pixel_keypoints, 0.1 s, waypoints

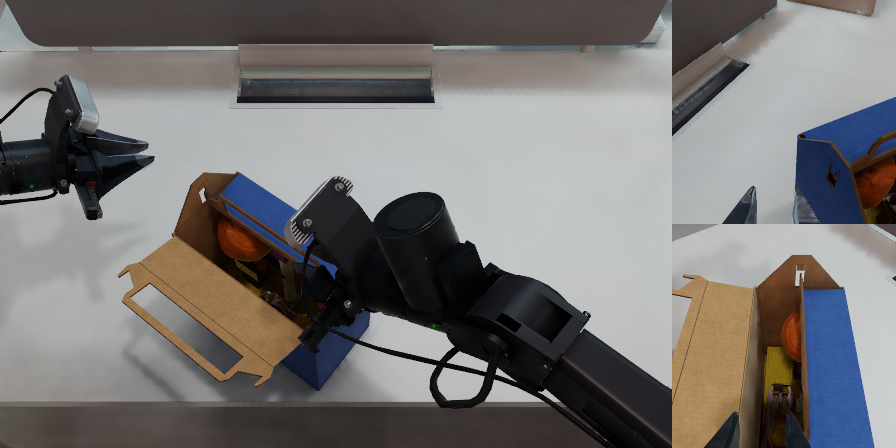R -26 38 644, -67 -13 73, 59 -69 42, 26. L -236 -85 755, 83 -18 52, 46 75 -48, 20. Camera 867, -1 -53 -85

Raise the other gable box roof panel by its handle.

R529691443439650466467587450 L198415499310411501301380498
